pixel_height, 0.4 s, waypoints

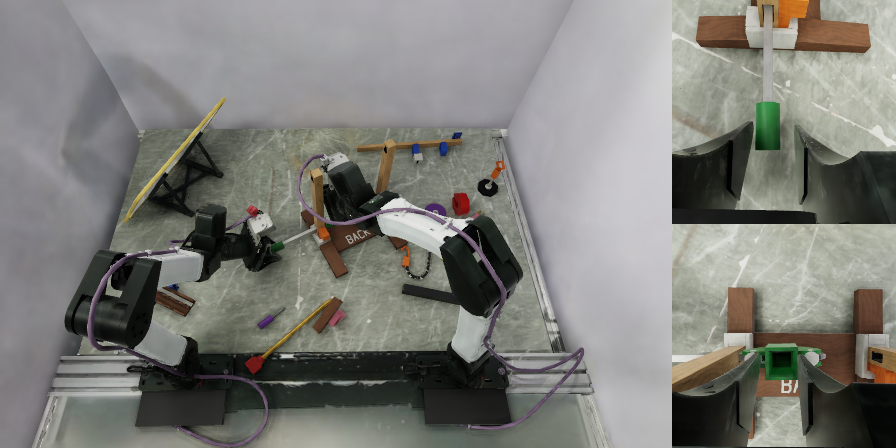R 16 862 561, -32 69 65, 88 -3 47, 35. L -142 911 467, 81 45 38, 45 -5 -89, 40. Camera 963, 1 86 51, 100 -1 0

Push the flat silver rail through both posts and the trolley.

R338209101500500500499 L275248055515499483501
